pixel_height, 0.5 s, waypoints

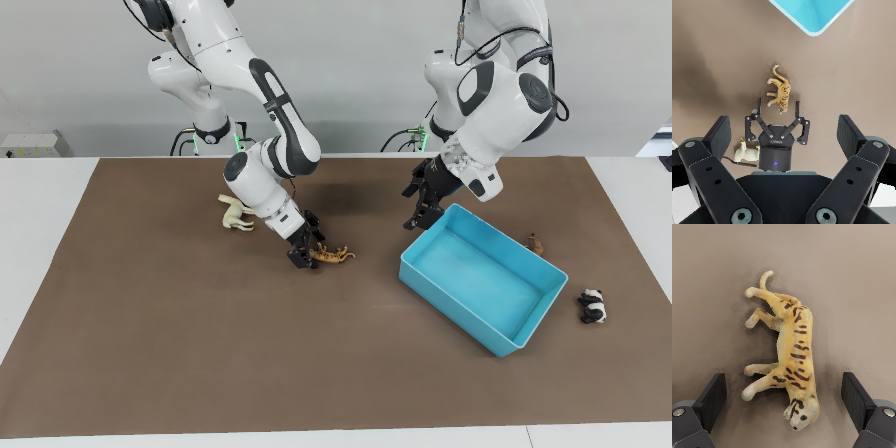R -25 871 536, 52 85 -10, -19 0 -98, 88. L 167 651 511, -42 91 3, -7 0 -100, 87. Camera 883, 2 81 59, 100 -2 0

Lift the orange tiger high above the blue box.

R318252015500500500500 L405211233500500500500
